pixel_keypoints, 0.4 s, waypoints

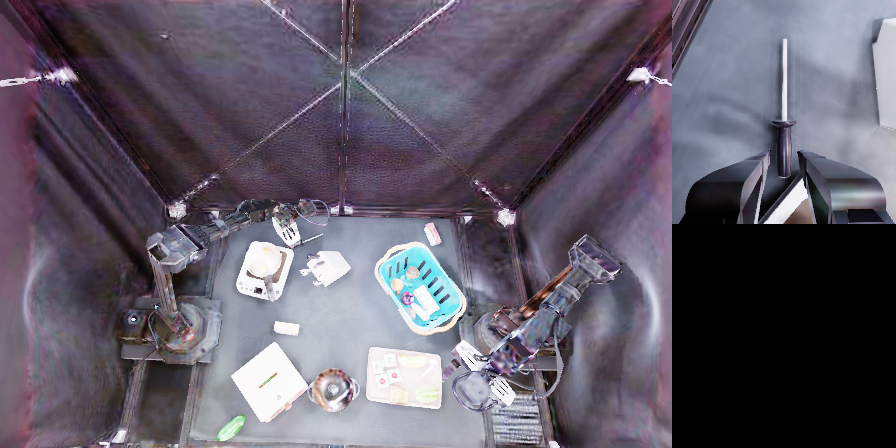R 281 389 908, -45 68 58, 63 70 -34, 62. L -142 52 1317, 24 45 86, 45 73 -51, 21. Camera 1256, 0 -44 -90

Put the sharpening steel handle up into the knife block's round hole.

R654712500606725501634773499 L449507525464538522458521525
